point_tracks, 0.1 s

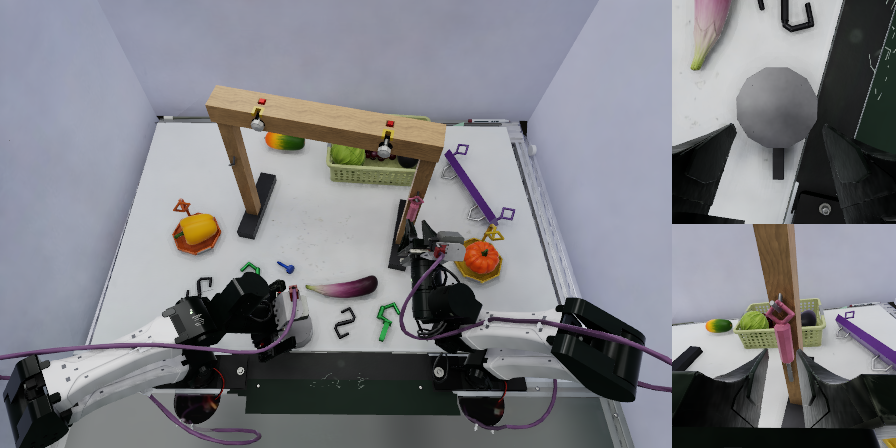R 168 0 840, 1 -95 30, 99 6 14, 30. L -113 230 898, 68 22 70, 23 84 -49, 91. Camera 944, 1 -51 -86
0: (419.8, 281.7, 0.804)
1: (405.3, 223.5, 0.836)
2: (428.2, 224.8, 0.843)
10: (239.4, 325.2, 0.814)
11: (289.3, 352.6, 0.871)
12: (280.9, 304.2, 0.925)

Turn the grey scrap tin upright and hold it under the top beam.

0: (419.8, 281.7, 0.804)
1: (405.5, 223.5, 0.836)
2: (428.1, 224.8, 0.843)
10: (242.4, 324.3, 0.817)
11: (292.2, 351.5, 0.874)
12: (283.5, 303.3, 0.928)
